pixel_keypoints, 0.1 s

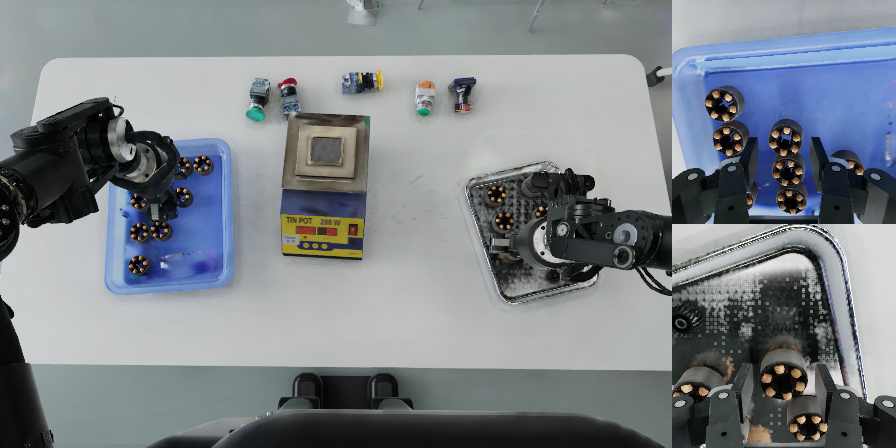R 311 42 851, 4 11 99, -100 -7 5, 49. L -272 -58 856, 6 16 99, 1 99 -16, 45. Camera 859, -3 -28 -96

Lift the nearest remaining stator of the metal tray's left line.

R704530504701539503657534503 L312422472345478476347415476
